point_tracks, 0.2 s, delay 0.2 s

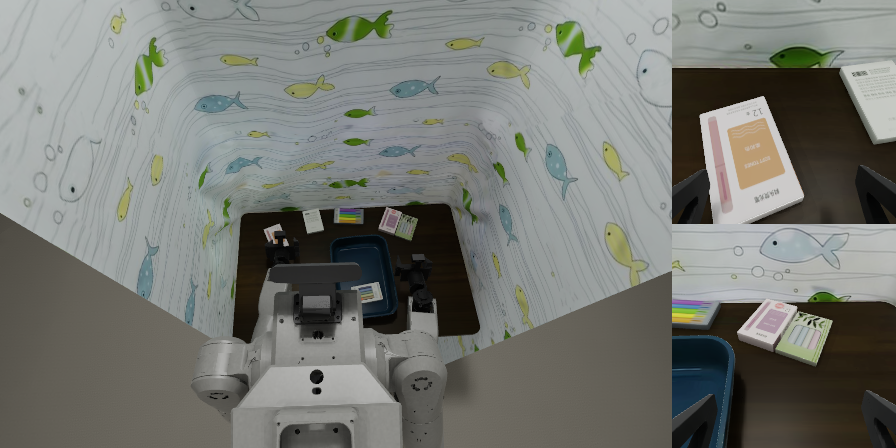R 288 131 1363, -4 -66 75, 100 -4 2, 89. L -221 72 1474, -8 -52 85, 100 -6 6, 89. Camera 1421, 1 -47 -88
0: (416.5, 281.8, 1.273)
1: (396.1, 258.2, 1.362)
2: (424.0, 257.2, 1.364)
10: (281.8, 258.5, 1.372)
11: (296.3, 240.4, 1.477)
12: (270.2, 242.0, 1.471)

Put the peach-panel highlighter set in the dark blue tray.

0: (416.5, 281.8, 1.272)
1: (396.1, 258.2, 1.362)
2: (424.0, 257.2, 1.364)
10: (281.5, 248.7, 1.393)
11: (290.8, 231.1, 1.505)
12: (265.5, 238.0, 1.489)
